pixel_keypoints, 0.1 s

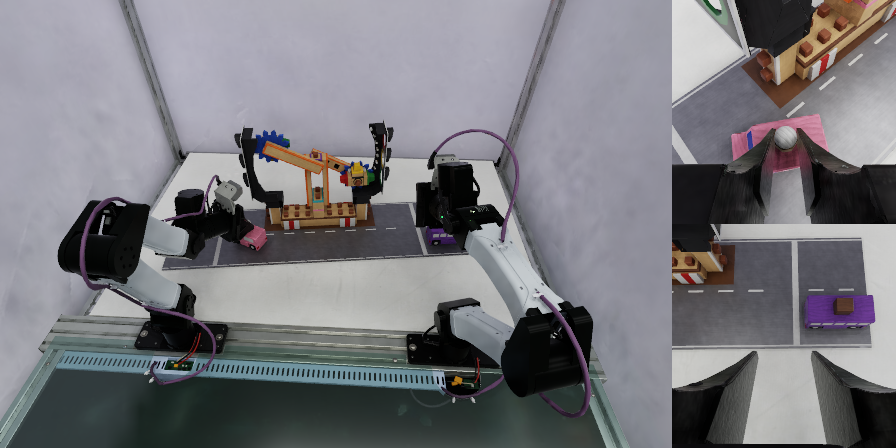R 225 -24 942, -4 -23 97, 100 -4 3, 48. L -241 0 1080, 58 -29 76, 80 41 -44, 19. Camera 819, -1 -73 -69

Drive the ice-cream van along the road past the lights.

R609503500579486500609484500 L370514513409500513406496506
